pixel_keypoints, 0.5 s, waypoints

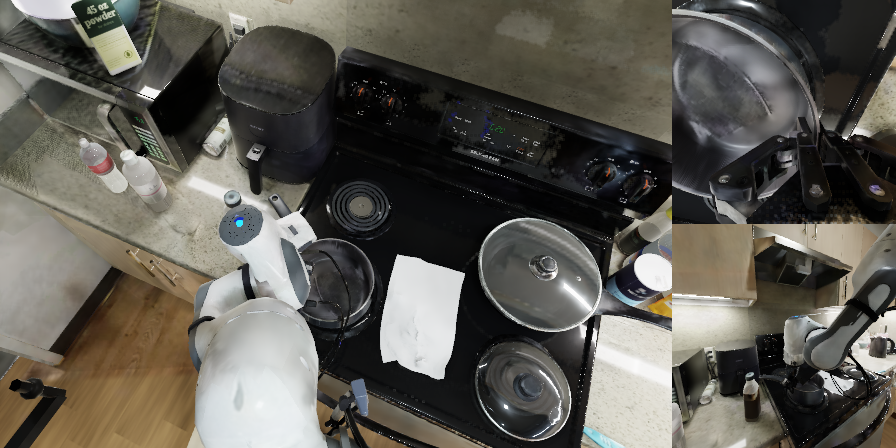R -99 107 961, 13 31 94, -98 -12 17, 7. Camera 979, 0 -46 -89

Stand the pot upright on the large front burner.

R442552499468574496444569502
